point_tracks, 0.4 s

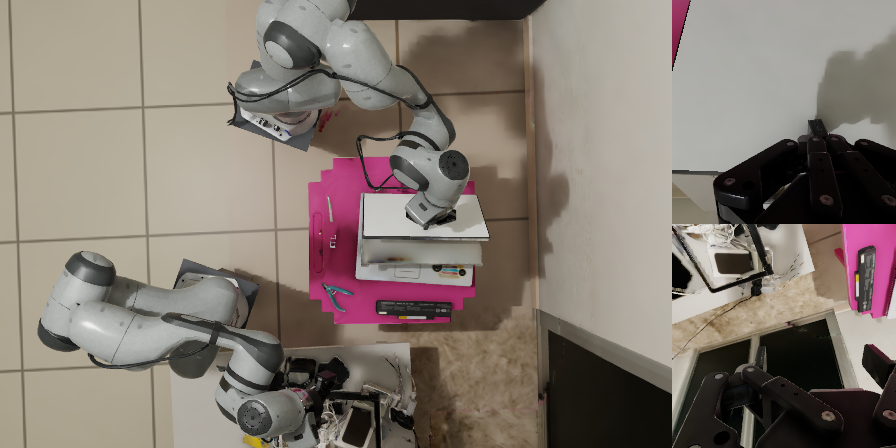R -11 418 1622, 43 14 89, 33 -94 -2, 87. L 233 2 1784, -5 37 93, 100 7 2, 0. Camera 2012, 2 1 -100
0: (307.4, 406.9, 1.515)
1: (323.6, 423.1, 1.623)
2: (338.7, 380.3, 1.621)
10: (434.6, 206.4, 1.673)
11: (430.1, 225.1, 1.784)
12: (422.3, 224.5, 1.784)

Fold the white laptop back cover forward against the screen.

10: (434.0, 216.6, 1.683)
11: (429.3, 234.1, 1.794)
12: (421.7, 233.6, 1.794)
